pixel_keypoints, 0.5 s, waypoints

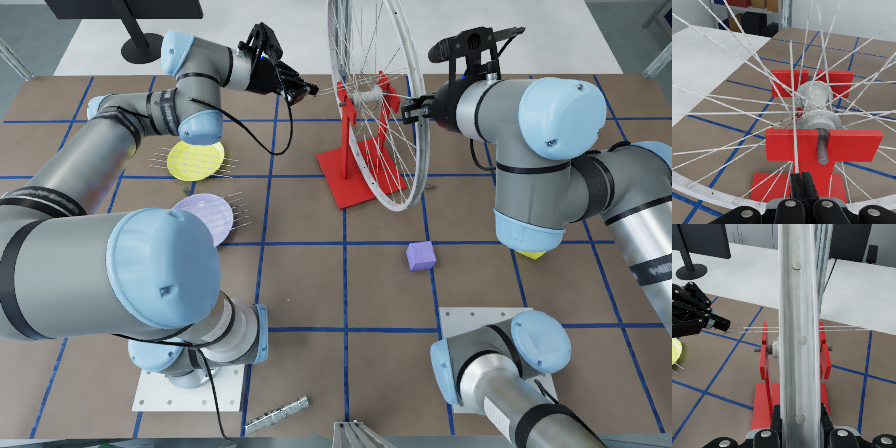R 143 -213 617, -26 -35 90, 94 -31 15, 24. L -55 -312 818, 78 -1 62, 36 83 -43, 4. Camera 942, 0 -46 -89

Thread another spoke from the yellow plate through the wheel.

R620324502577322504586318498 L435281504482304505480297501
